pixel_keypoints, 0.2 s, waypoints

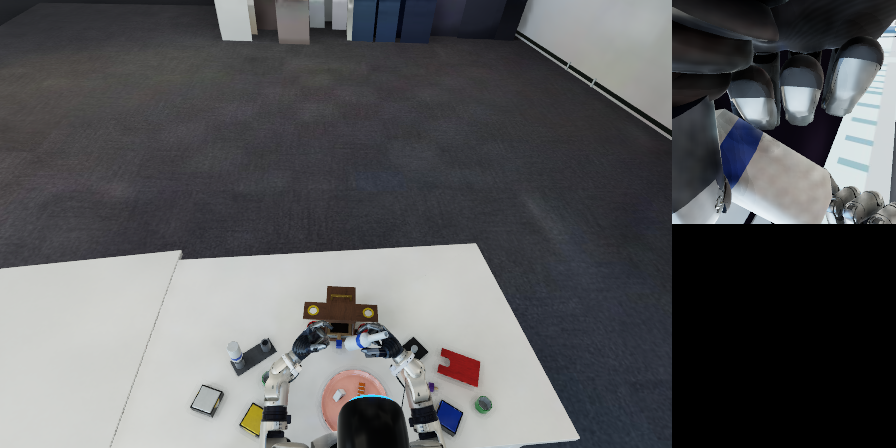R 66 295 903, -93 9 -35, 22 92 -33, 34, tips -13 -74 126, -14 -121 125, -1 -82 78, 13 -84 73, 29 -89 66. L -21 292 924, 60 -40 -69, 32 -68 66, 42, tips 18 62 135, 17 117 134, 20 80 82, 32 83 74, 44 86 63. Camera 1125, 3 -68 -73

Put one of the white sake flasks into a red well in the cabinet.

R564658519520660542521672550t500500500 L457677498485646502476682496t500500500i500499500
